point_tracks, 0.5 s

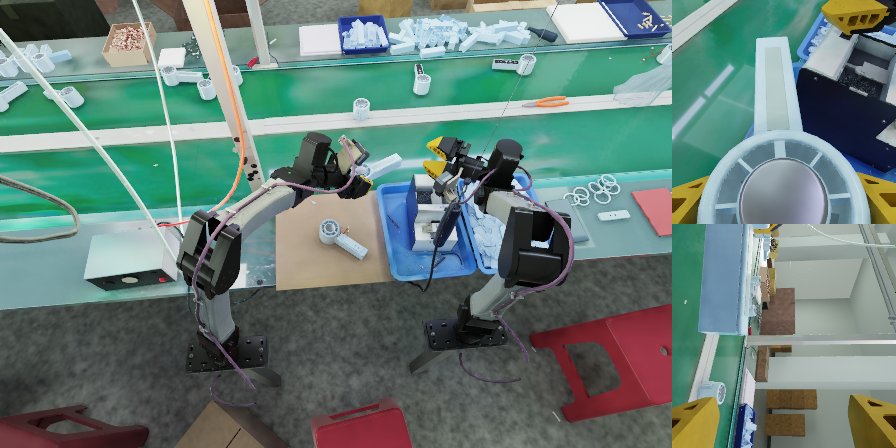R 242 -177 915, -89 -38 27, -5 -51 -86, 61. L 70 -128 932, 80 -10 59, 46 72 -51, 59. Camera 962, -2 -48 -88
0: (475.4, 171.1, 0.882)
1: (426.7, 165.8, 0.950)
2: (432.3, 144.6, 0.880)
10: (325.0, 176.2, 0.862)
11: (370.0, 185.3, 0.912)
12: (355.0, 165.9, 0.952)

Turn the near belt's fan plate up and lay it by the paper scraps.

0: (475.3, 172.5, 0.884)
1: (426.5, 167.6, 0.951)
2: (432.1, 146.3, 0.881)
10: (302.1, 189.5, 0.883)
11: (345.2, 192.0, 0.943)
12: (331.2, 176.0, 0.974)
